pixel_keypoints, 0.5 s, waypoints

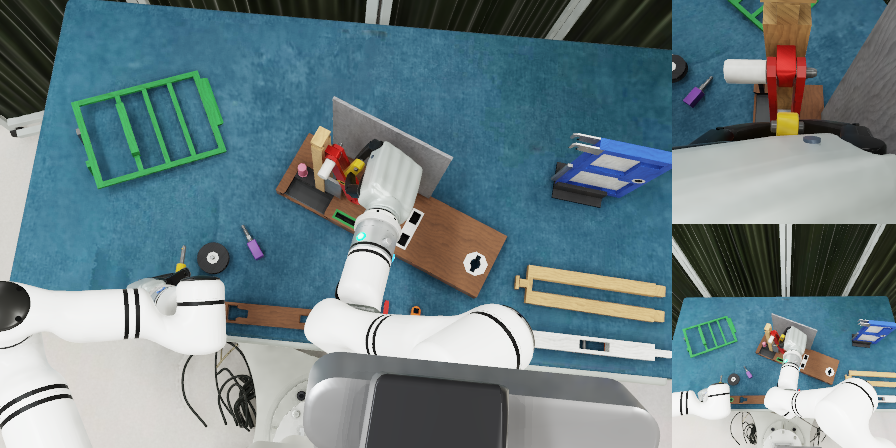R 26 -83 960, -57 -16 80, 47 -86 17, 11, tips -9 85 130, -8 121 136, -15 90 84, -33 89 79, -52 94 76. L -258 82 1043, 38 -38 84, -82 27 50, 14, tips -7 74 133, -5 113 140, 6 84 87, 23 85 82, 42 91 79. Camera 1118, 0 -21 -98

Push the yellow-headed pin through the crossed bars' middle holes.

R567432506513428506519412504t500499500i500500500m500500500r500500500 L326599504380553488387550491t500500500
